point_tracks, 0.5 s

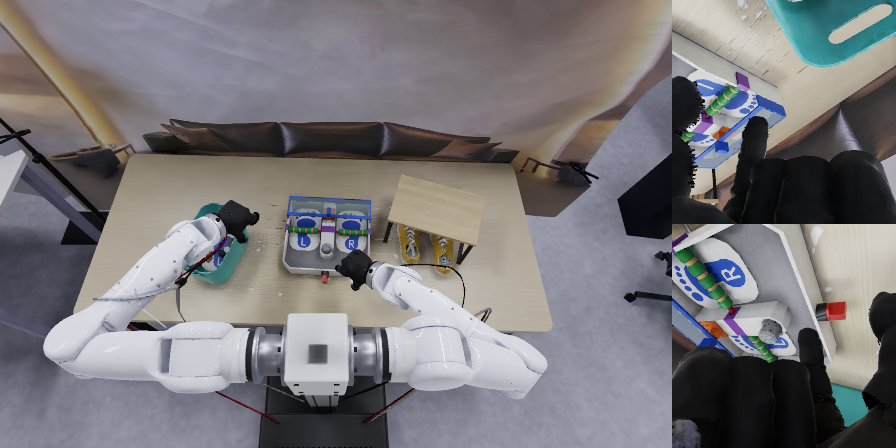R 47 165 1215, -16 55 82, 43 79 -44, 39, tips -49 -120 198, -28 -166 199, -42 -128 96, -29 -131 86, -8 -124 84. L -279 20 1204, 24 54 81, 26 -84 48, 40, tips -23 127 203, -14 173 189, -28 134 93, -16 135 89, 2 128 78. Camera 1279, 1 -49 -87
0: (359.2, 258.4, 1.116)
1: (347.0, 268.6, 1.228)
2: (355.3, 284.6, 1.202)
3: (-0.049, -0.120, 0.198)
4: (-0.028, -0.166, 0.199)
5: (-0.042, -0.128, 0.096)
6: (-0.029, -0.131, 0.086)
7: (-0.008, -0.124, 0.084)
10: (228.5, 208.4, 1.107)
11: (249.9, 222.2, 1.219)
12: (242.8, 238.6, 1.190)
13: (-0.023, 0.127, 0.203)
14: (-0.014, 0.173, 0.189)
15: (-0.028, 0.134, 0.093)
16: (-0.016, 0.135, 0.089)
17: (0.002, 0.128, 0.078)

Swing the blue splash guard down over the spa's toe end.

0: (359.2, 258.4, 1.116)
1: (346.7, 268.2, 1.228)
2: (355.6, 285.1, 1.201)
4: (-0.027, -0.165, 0.199)
7: (-0.008, -0.124, 0.083)
10: (226.7, 208.6, 1.105)
11: (248.5, 222.2, 1.217)
12: (241.1, 239.1, 1.187)
13: (-0.023, 0.127, 0.202)
14: (-0.014, 0.172, 0.189)
